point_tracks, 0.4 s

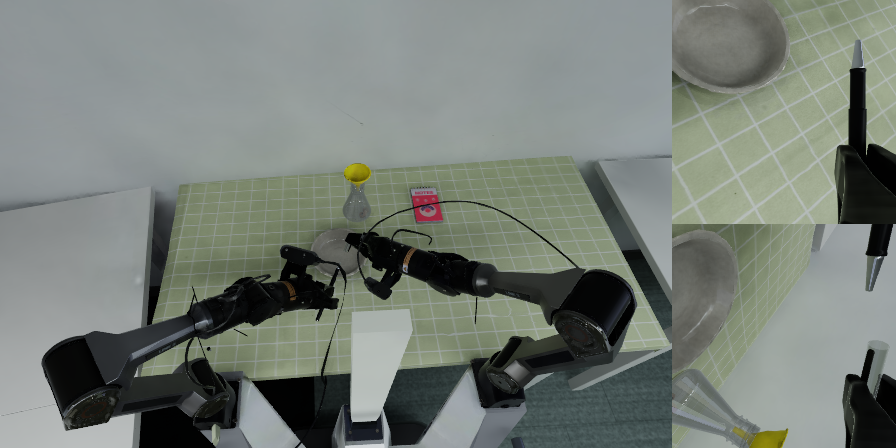R 37 36 867, -76 -27 59, -48 -39 -79, 9. L -20 142 846, 56 7 83, 81 19 -56, 8. Camera 930, -3 -56 -82
0: (400.1, 258.1, 0.796)
1: (356.0, 242.9, 0.878)
2: (350.1, 238.2, 0.855)
10: (290.1, 295.2, 0.746)
11: (332.0, 292.3, 0.838)
12: (321.7, 288.7, 0.854)

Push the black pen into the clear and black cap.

0: (400.0, 258.2, 0.796)
1: (355.3, 242.6, 0.876)
2: (350.7, 238.9, 0.858)
10: (291.3, 290.5, 0.744)
11: (332.8, 286.9, 0.836)
12: (324.9, 284.1, 0.848)
